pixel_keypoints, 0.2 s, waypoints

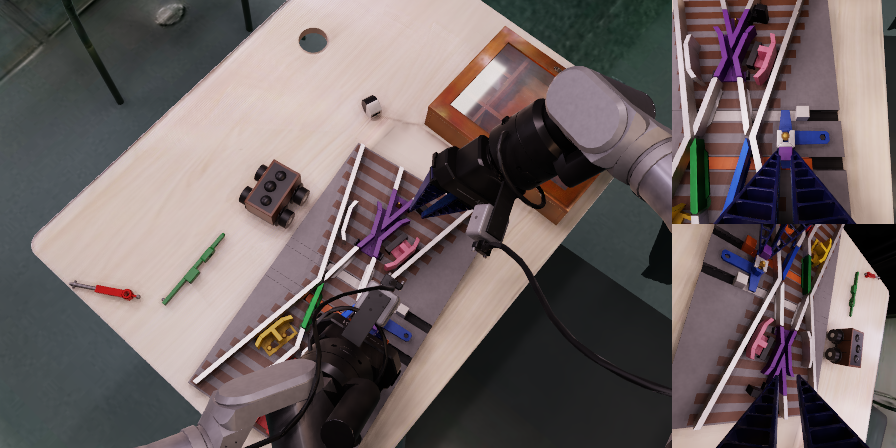R 116 -18 983, -60 45 66, -79 -43 -43, 20. L 53 143 988, 35 -25 91, 84 52 -18, 11. Camera 1024, 0 -34 -94

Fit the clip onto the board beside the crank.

R649414500595490500573470500 L510706500545658501533646499
